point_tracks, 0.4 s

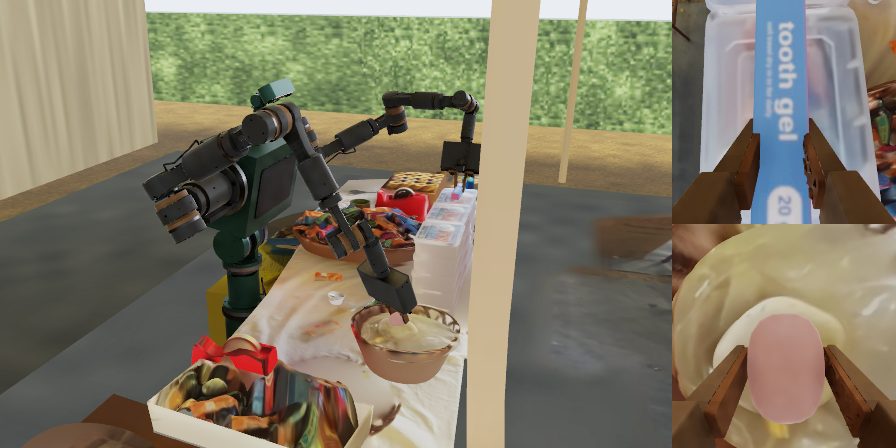R 155 226 1639, 32 76 57, 64 27 -72, 37. L 401 -117 2156, -17 97 -14, -94 -11 33, 18. Camera 906, 0 -94 -34
0: (385.5, 281.2, 1.570)
1: (390.7, 311.2, 1.659)
2: (407.2, 319.8, 1.619)
10: (464.6, 152.7, 2.174)
11: (453.6, 187.5, 2.163)
12: (465.1, 188.6, 2.150)

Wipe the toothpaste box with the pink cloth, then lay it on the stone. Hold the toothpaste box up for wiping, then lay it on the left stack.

0: (386.2, 283.6, 1.575)
1: (388.7, 312.1, 1.671)
2: (410.6, 323.6, 1.616)
10: (463.8, 154.8, 2.177)
11: (450.0, 189.4, 2.169)
12: (467.1, 191.0, 2.150)
